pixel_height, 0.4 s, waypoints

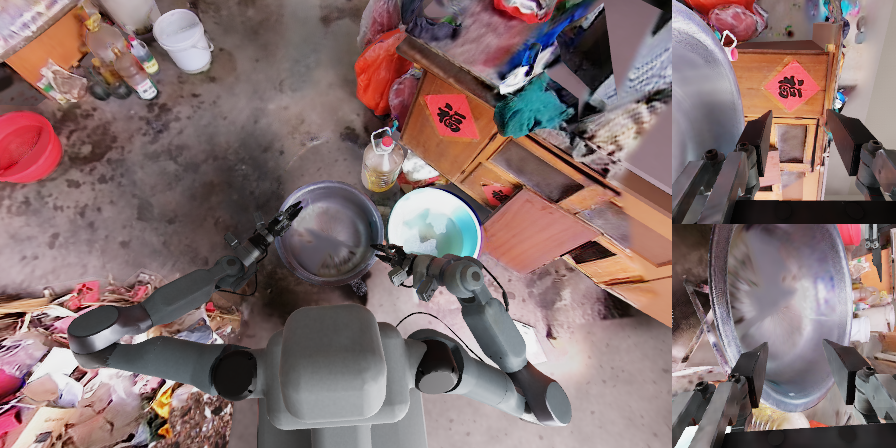R 116 1079 266, -70 58 41, -39 -80 46, 46. L -126 1036 403, 70 0 72, 0 -100 0, 45. Camera 1569, -1 95 31, 100 1 0

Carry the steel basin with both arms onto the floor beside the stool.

R341268508480474517499 L299206534500500500501
